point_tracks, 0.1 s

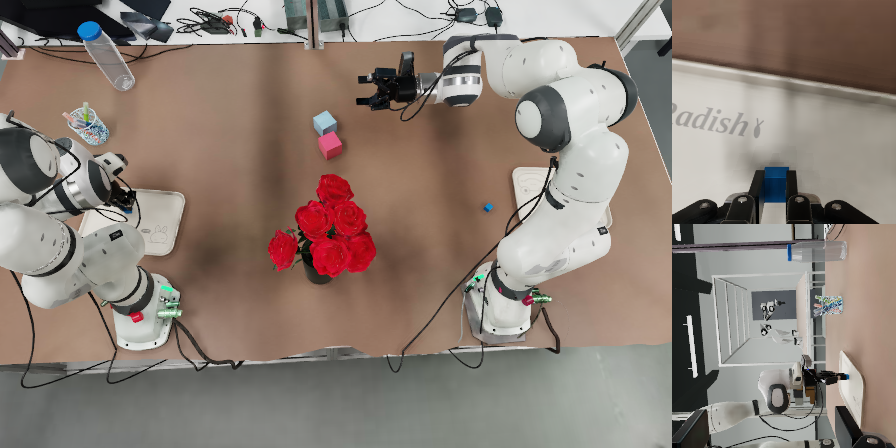R 61 -386 1181, -100 5 -3, -1 38 92, 89. L -674 -55 1302, -2 37 93, 100 -6 4, 18. Camera 1227, 1 -38 -93
0: (398.0, 89.6, 1.185)
1: (358.1, 77.9, 1.131)
2: (355.9, 103.4, 1.231)
10: (106.6, 190.1, 1.190)
11: (131.7, 206.5, 1.303)
12: (119.5, 207.1, 1.301)

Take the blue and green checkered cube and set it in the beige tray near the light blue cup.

0: (398.0, 89.7, 1.185)
1: (358.1, 77.8, 1.131)
2: (355.9, 103.4, 1.232)
10: (107.0, 190.2, 1.193)
11: (129.3, 207.1, 1.304)
12: (122.9, 207.4, 1.303)
